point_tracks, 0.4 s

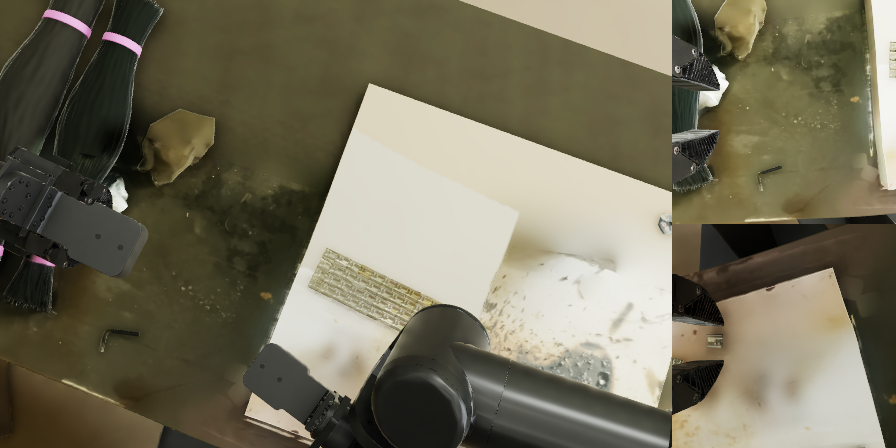R 27 227 906, 0 15 99, 58 -80 12, 31. L -261 4 836, 8 18 98, -44 89 -13, 36. Camera 977, 0 -15 -99
0: (363.5, 435.6, 0.787)
1: (346.8, 442.3, 0.902)
2: (372.7, 405.2, 0.909)
10: (35.7, 203.8, 0.719)
11: (74.2, 251.5, 0.833)
12: (99.6, 204.1, 0.840)

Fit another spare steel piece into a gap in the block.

0: (361.8, 436.4, 0.798)
1: (348.1, 440.8, 0.914)
2: (370.4, 409.0, 0.920)
10: (35.8, 204.0, 0.719)
11: (74.2, 251.6, 0.833)
12: (99.6, 204.1, 0.840)
